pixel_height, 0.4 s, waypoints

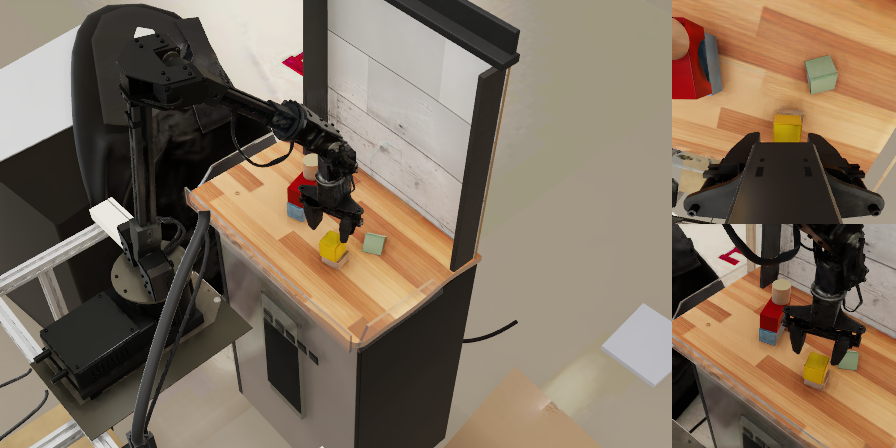R -6 910 844, 2 100 1, 86 -1 -51, 45. Camera 980, 0 73 68, 100 0 0

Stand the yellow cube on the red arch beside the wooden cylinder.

R332242040499500502501
